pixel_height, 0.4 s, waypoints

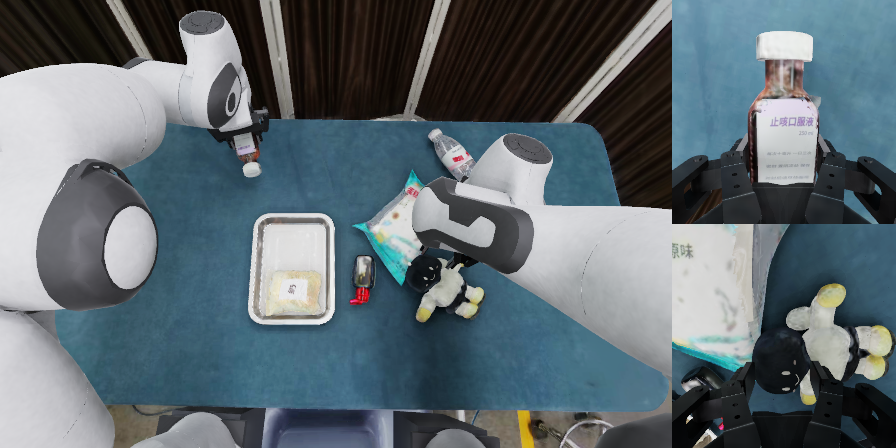R 222 769 228, -14 97 -18, 84 2 -54, 50. L -207 779 512, 0 100 -1, -96 0 -28, 50. Camera 868, 1 93 36, 100 -1 0

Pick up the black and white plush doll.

R454254092493512504501 L246141086500500500461
